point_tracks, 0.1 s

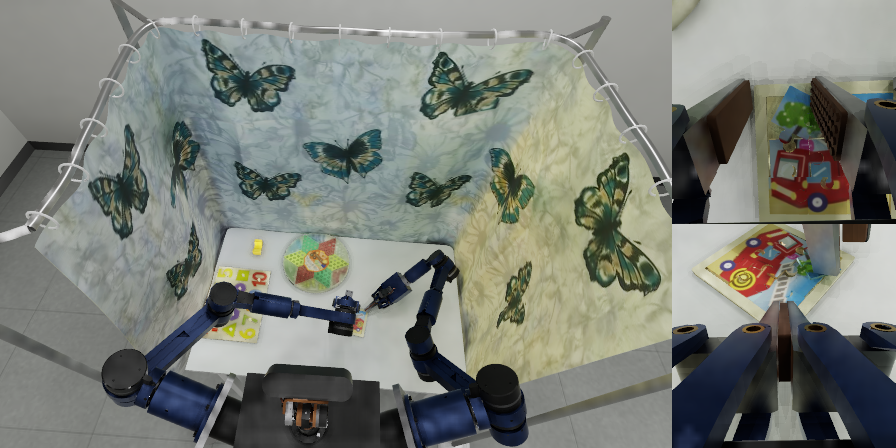R 127 326 1439, -70 64 32, -44 -74 50, 0. L 40 315 1440, 2 24 97, 97 22 -8, 39. Camera 1390, 2 -57 -82
0: (392.3, 290.7, 1.400)
1: (370.2, 311.0, 1.434)
2: (367.6, 306.5, 1.444)
10: (346.4, 305.0, 1.323)
11: (353.8, 307.8, 1.437)
12: (338.9, 304.1, 1.442)

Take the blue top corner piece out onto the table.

10: (347.1, 305.9, 1.325)
11: (354.3, 308.6, 1.439)
12: (339.7, 304.9, 1.444)
